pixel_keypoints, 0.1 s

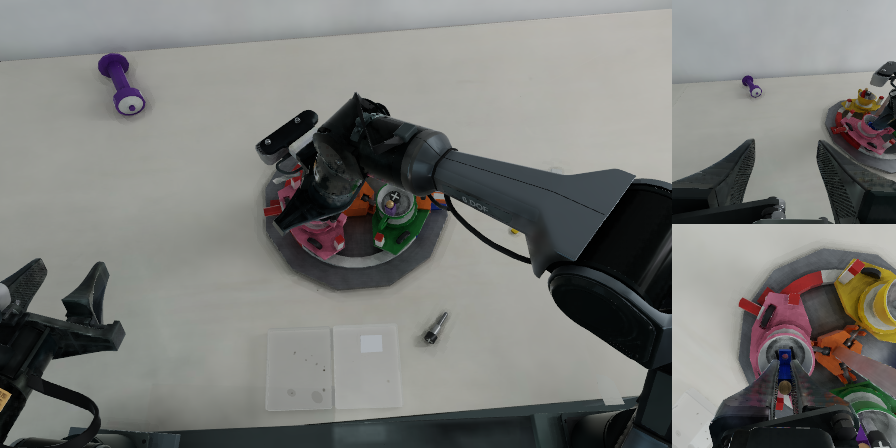R -20 -25 678, -17 26 95, 75 -59 30, 12. L -274 52 494, 6 -65 76, 100 4 -5, 62. Camera 695, -4 -43 -90

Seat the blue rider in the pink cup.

R500428496480480500491467494 L163732500269579500196573500
